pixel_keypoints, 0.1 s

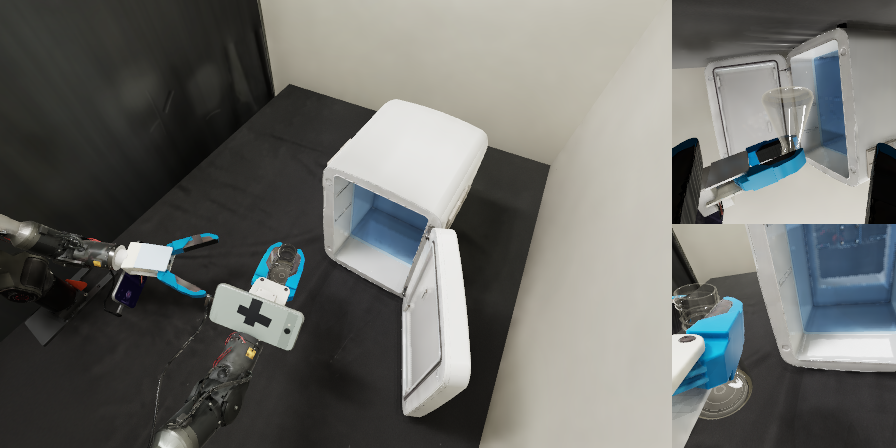R -103 62 741, 32 -68 66, 91 41 -2, 32. L -284 97 795, 98 16 10, 9 -88 47, 117. Camera 874, 0 -58 -82

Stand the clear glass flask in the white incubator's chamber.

R440608518464539513472545512 L319550500381521504365608499
